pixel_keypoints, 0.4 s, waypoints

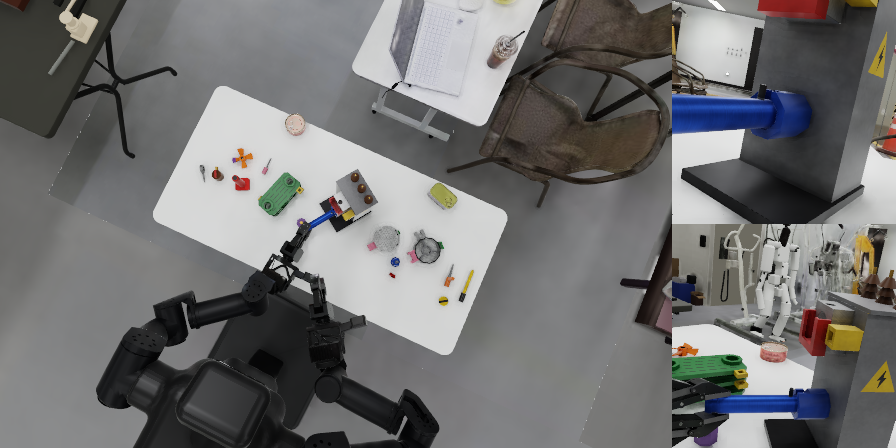R -57 169 1151, -15 -92 37, 21 33 92, 49. L -101 12 1311, 51 -84 19, 12 29 95, 24. Camera 1383, 0 -10 -100

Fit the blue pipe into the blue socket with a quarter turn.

R487642500479578496484586504 L456547499475504495474501503
